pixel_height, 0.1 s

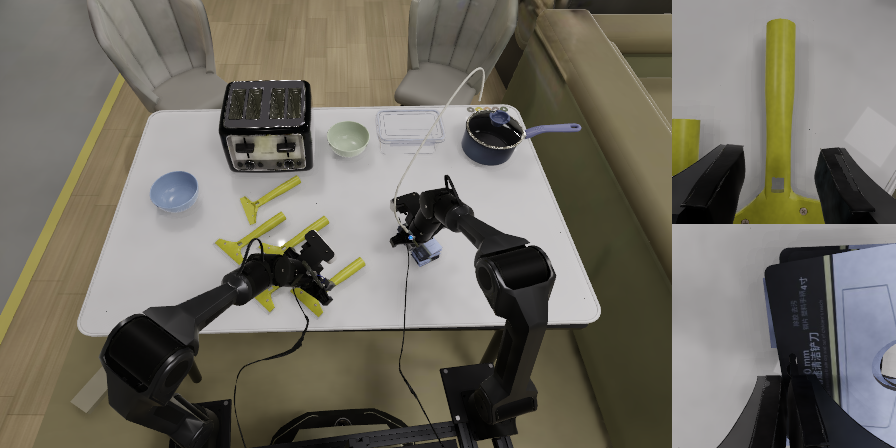R 204 870 493, -7 99 9, 92 3 40, 0. L -29 817 375, 43 85 31, 59 0 -81, 35. Camera 906, 0 84 54, 100 0 0

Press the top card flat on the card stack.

R411237064505502507540 L322275091500498499501
